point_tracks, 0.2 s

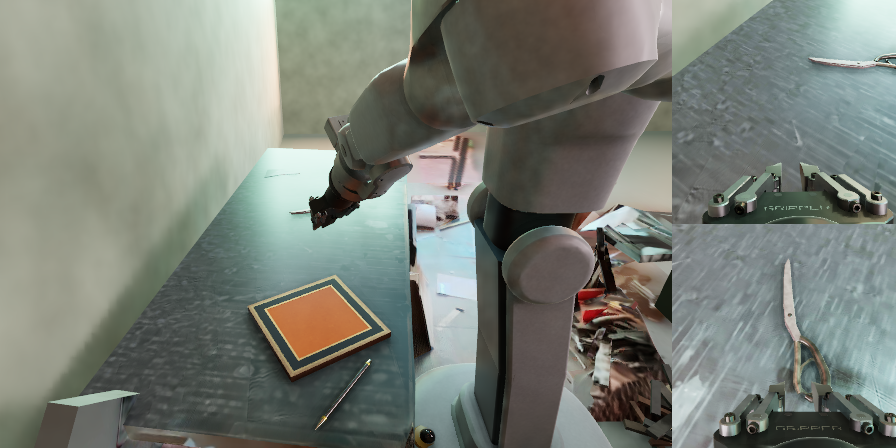R 59 -85 1152, -55 80 26, -30 -47 83, 25. L -34 3 829, -30 39 87, 88 -24 42, 18. Camera 531, 0 -87 -50
0: (383.1, 155.7, 1.121)
1: (360.7, 196.2, 1.133)
2: (355.0, 189.4, 1.170)
10: (337.6, 198.3, 0.725)
11: (327.3, 223.1, 0.837)
12: (310.0, 227.7, 0.821)

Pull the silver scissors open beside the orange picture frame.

0: (380.6, 158.5, 1.120)
1: (358.0, 198.9, 1.133)
2: (352.5, 192.0, 1.170)
10: (337.7, 198.3, 0.725)
11: (327.2, 223.1, 0.837)
12: (310.2, 227.7, 0.821)
